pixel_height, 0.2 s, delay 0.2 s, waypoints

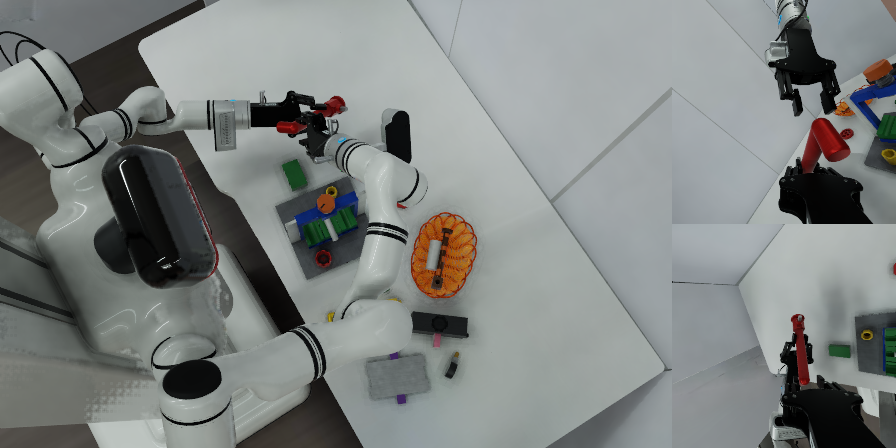R -66 1131 490, -47 70 55, 10 66 -75, 36. L -42 1210 563, 99 13 8, -4 71 -70, 22. Camera 1347, -1 96 27, 100 1 0

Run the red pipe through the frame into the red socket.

R302130208500499499501 L319114137500500500478
